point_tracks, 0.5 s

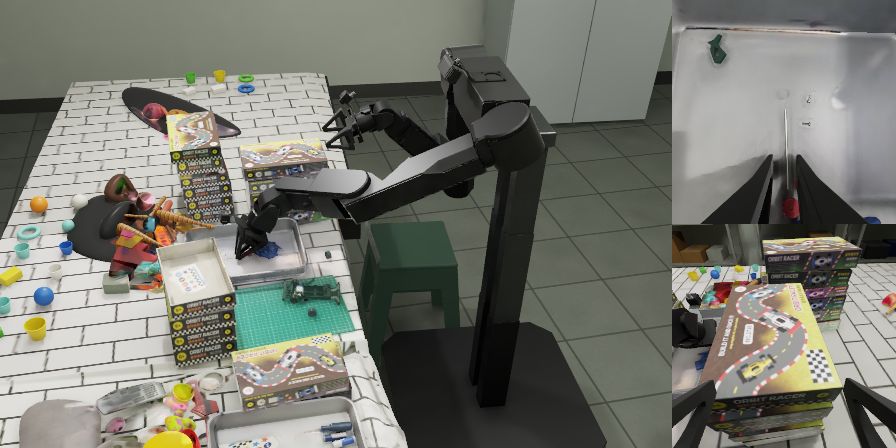R -22 -246 2109, -93 36 12, -10 -55 83, 99. L -261 80 2021, -52 77 37, -23 -54 81, 18. Camera 1222, 0 -83 -56
0: (367.9, 120.4, 2.095)
1: (330.3, 146.1, 2.059)
2: (326.2, 127.0, 2.158)
10: (260.9, 219.4, 1.976)
11: (238.3, 249.6, 2.036)
12: (240.1, 257.7, 2.005)

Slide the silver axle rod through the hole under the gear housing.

0: (367.9, 119.2, 2.094)
1: (330.2, 144.9, 2.058)
2: (326.1, 125.9, 2.157)
10: (260.2, 218.2, 1.974)
11: (237.8, 249.6, 2.030)
12: (239.0, 255.3, 2.008)
